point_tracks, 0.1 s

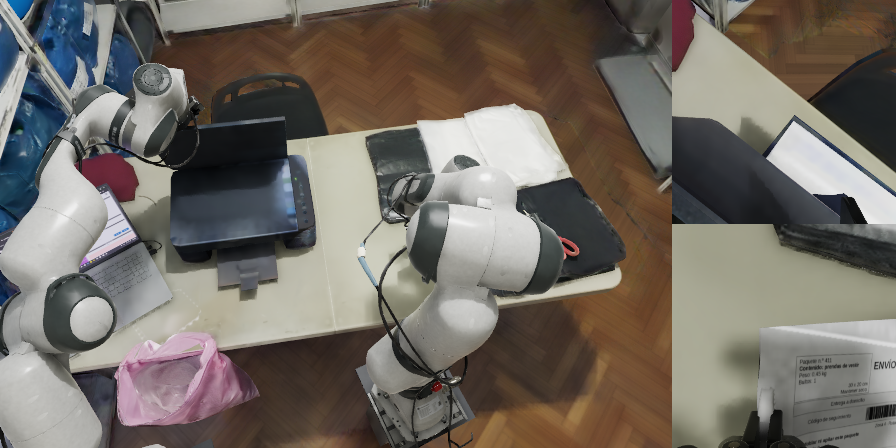R 243 44 1319, -16 51 84, 89 -29 35, 9. L -410 -251 1198, -18 6 98, 69 -71 17, 89. Camera 1281, 0 -50 -87
0: (433.1, 217.7, 1.218)
1: (414.8, 240.6, 1.314)
2: (423.0, 237.6, 1.324)
10: (174.4, 116.3, 1.080)
11: (197.4, 116.2, 1.208)
12: (167.0, 143.5, 1.189)

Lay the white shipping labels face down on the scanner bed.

0: (434.4, 216.5, 1.218)
1: (417.7, 239.6, 1.314)
2: (423.2, 237.5, 1.322)
10: (174.5, 116.3, 1.080)
11: (197.5, 116.2, 1.207)
12: (167.0, 143.5, 1.189)
